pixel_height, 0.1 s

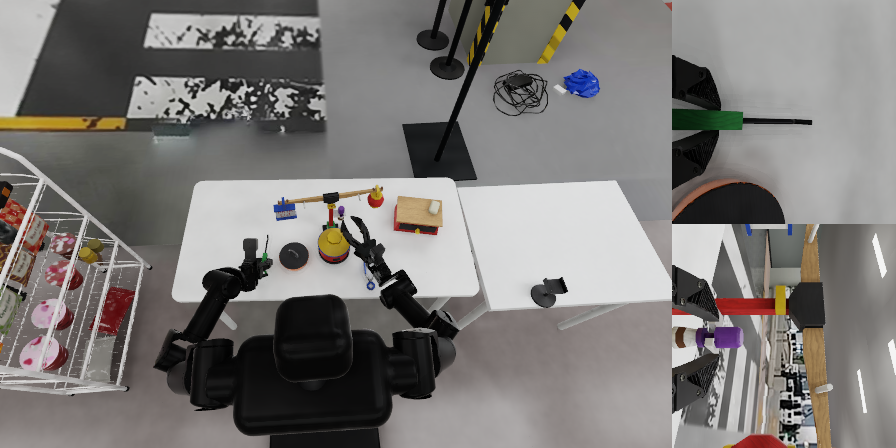R 60 1221 703, -50 -11 86, 86 1 51, 32. L -289 1358 589, 3 78 62, 100 0 -5, 18. Camera 1395, 1 87 49, 100 -1 0

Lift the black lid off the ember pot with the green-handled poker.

R348221174500500500501 L263261062499518501482
